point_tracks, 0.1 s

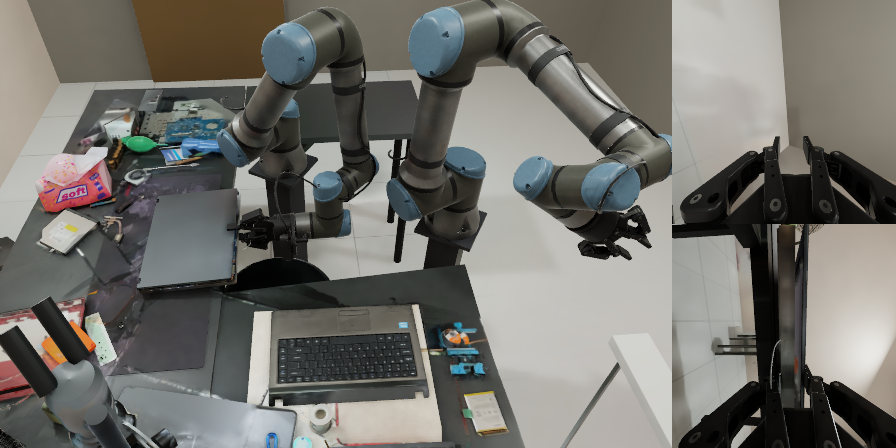R -282 23 1448, -100 9 -4, -3 -71 -70, 35. L 595 48 1056, 82 41 40, 57 -58 -58, 38. Camera 1056, 0 -72 -70
0: (276.5, 228.4, 1.453)
1: (234.1, 239.3, 1.467)
2: (230.7, 225.1, 1.429)
10: (597.9, 223.4, 1.007)
11: (648.8, 239.8, 1.039)
12: (622.4, 256.2, 1.073)

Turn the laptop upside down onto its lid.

0: (274.4, 222.1, 1.436)
1: (231.5, 231.0, 1.444)
2: (229.7, 225.8, 1.430)
10: (597.9, 223.4, 1.007)
11: (648.8, 239.9, 1.039)
12: (622.4, 256.1, 1.072)
